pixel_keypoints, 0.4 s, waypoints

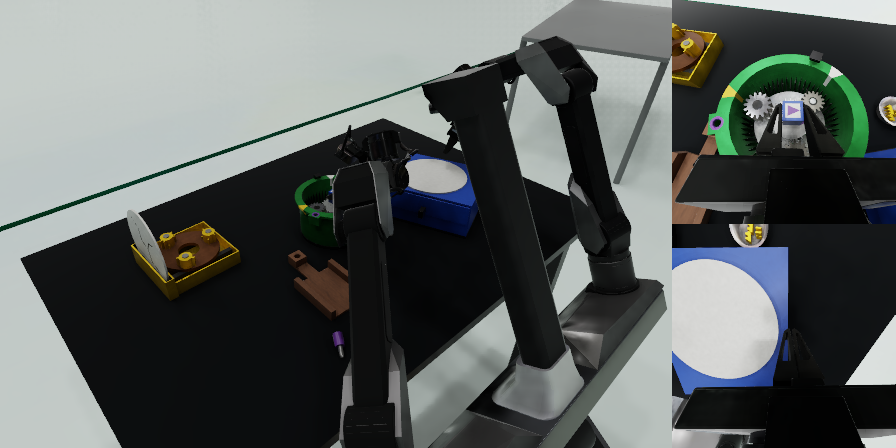R 292 -196 1239, -37 62 69, 45 -54 72, 0. L -1 -71 1106, -69 14 71, 60 -45 67, 24. Camera 694, 0 -81 -59

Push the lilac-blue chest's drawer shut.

R635336500609392500611387500 L532442486502451489496456505
